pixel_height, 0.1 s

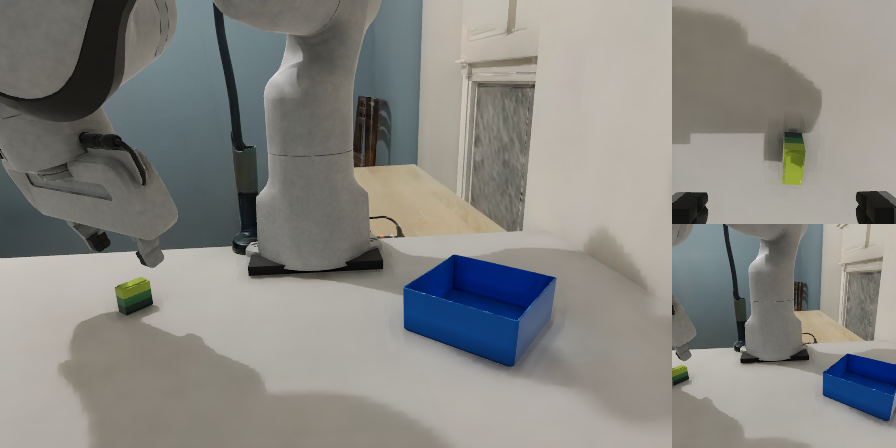R -225 157 448, 18 95 26, -83 1 55, 78. Camera 233, -1 30 95, 100 3 0

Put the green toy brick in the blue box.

R122247074500500502500
